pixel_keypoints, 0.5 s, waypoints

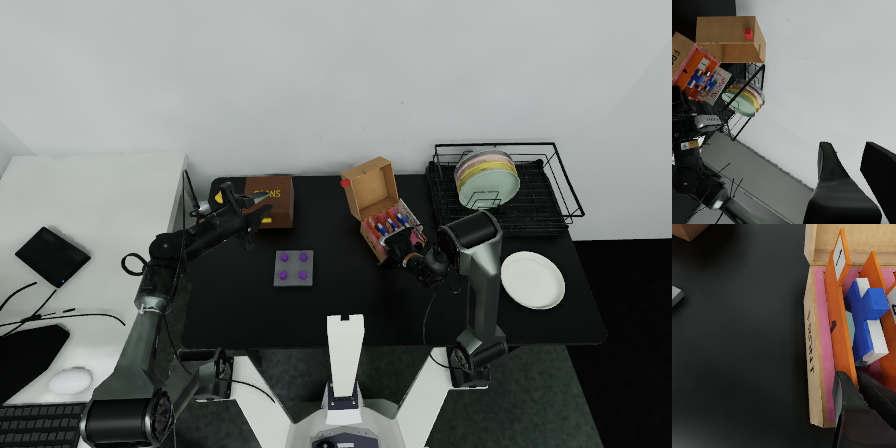R 154 76 1119, -35 -19 92, 87 -42 25, 3. L -149 -46 791, 66 -47 59, -18 -86 -48, 23. Camera 1078, -1 -51 -86

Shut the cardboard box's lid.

R573556499546543497557535501 L381508500426451498432482502
